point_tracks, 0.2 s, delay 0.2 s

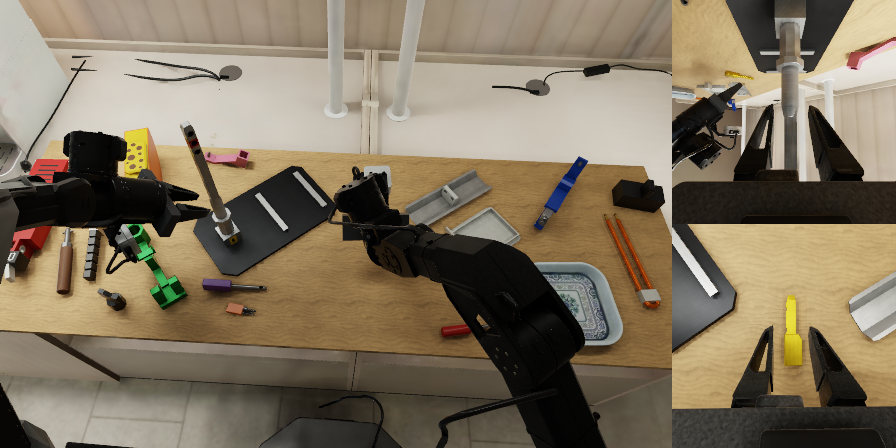R 65 -10 824, -1 -22 98, 100 -2 1, 30. L -223 -32 721, 56 2 83, -60 -68 42, 31. Camera 774, 0 -53 -85
0: (378.4, 234.2, 0.707)
1: (357.9, 218.8, 0.823)
2: (385.1, 218.2, 0.824)
10: (126.7, 199.5, 0.621)
11: (190.0, 193.8, 0.731)
12: (204.9, 214.7, 0.710)

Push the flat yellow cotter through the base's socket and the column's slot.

0: (377.2, 231.5, 0.728)
1: (358.0, 216.8, 0.845)
2: (384.3, 216.5, 0.845)
10: (126.9, 199.6, 0.621)
11: (190.1, 193.8, 0.731)
12: (205.1, 214.8, 0.710)
